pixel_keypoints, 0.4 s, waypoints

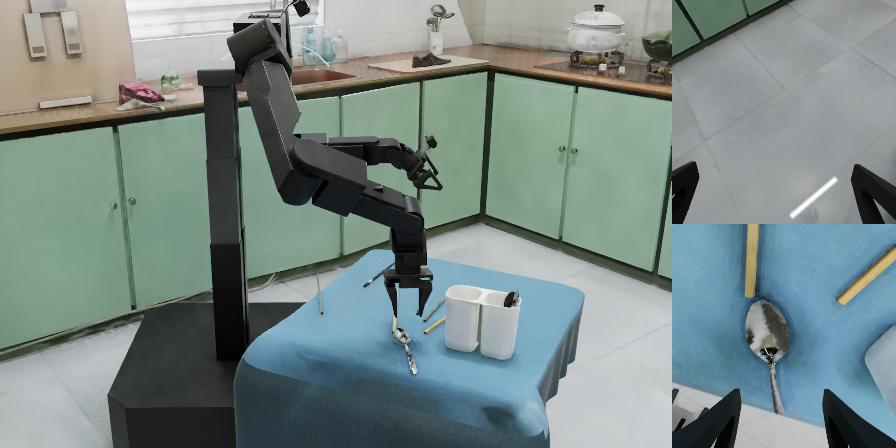R 159 193 1744, 2 98 18, 100 -3 5, 51. L 304 -135 2400, 82 49 29, 2 48 -88, 99. Base. Camera 856, 0 -94 -34

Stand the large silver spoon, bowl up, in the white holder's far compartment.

R569554505553635502587632504 L568404500602447500597421500 B500500500
